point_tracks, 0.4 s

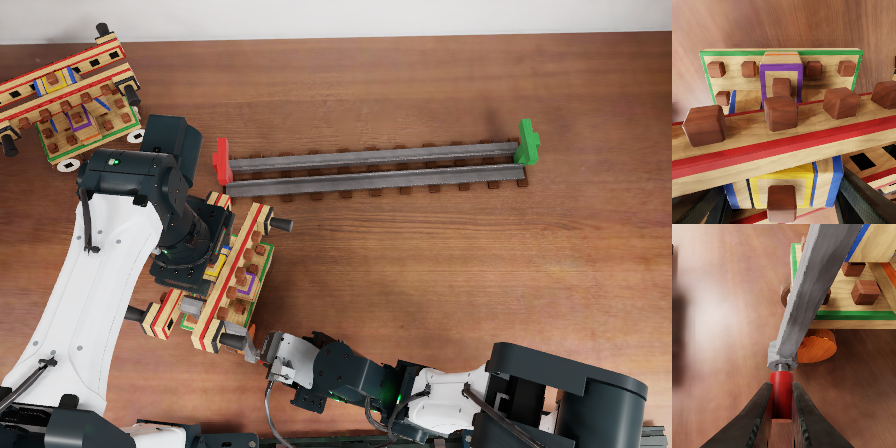R -92 202 819, -82 -5 58, 29 -90 33, 14. L -165 54 744, 14 39 91, 26 -90 34, 64. Camera 898, -1 -35 -94
0: (340.4, 378.4, 0.749)
1: (269.9, 372.5, 0.813)
2: (277.4, 350.0, 0.824)
10: (176.7, 230.2, 0.635)
11: (223.2, 235.6, 0.759)
12: (202.3, 293.4, 0.730)

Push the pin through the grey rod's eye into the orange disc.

0: (341.1, 376.8, 0.751)
1: (272.7, 365.6, 0.818)
2: (277.2, 352.4, 0.824)
10: (177.9, 231.3, 0.641)
11: (218.2, 252.0, 0.757)
12: (205.9, 281.0, 0.742)
